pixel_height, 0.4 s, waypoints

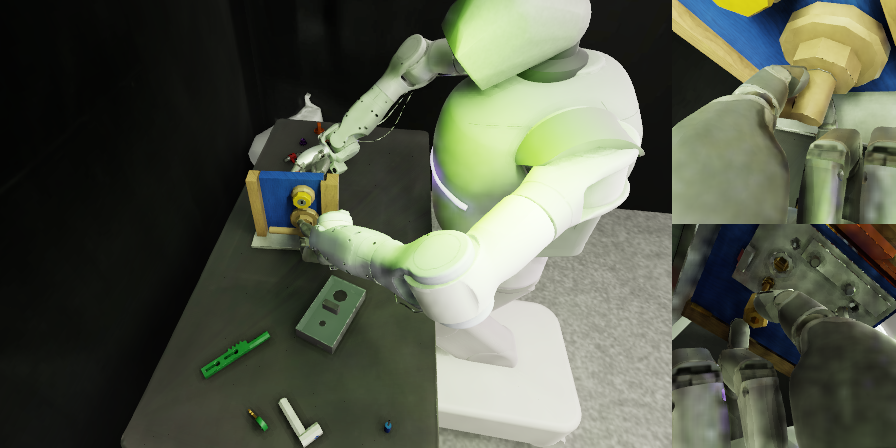R -93 746 865, -6 40 -91, 97 -17 -14, 14, tips -47 -80 195, -46 -101 195, -29 -73 101, -9 -76 96, 11 -84 87. L -91 744 712, -32 12 94, 15 99 -7, 16, tips -42 84 192, -44 113 194, -23 80 98, -2 81 92, 15 86 84. Camera 826, 0 72 70, 100 0 0

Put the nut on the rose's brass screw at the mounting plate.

R302193080496500500486t500500500i500501500 L302228082500500500484t500500500i500499500m500500500
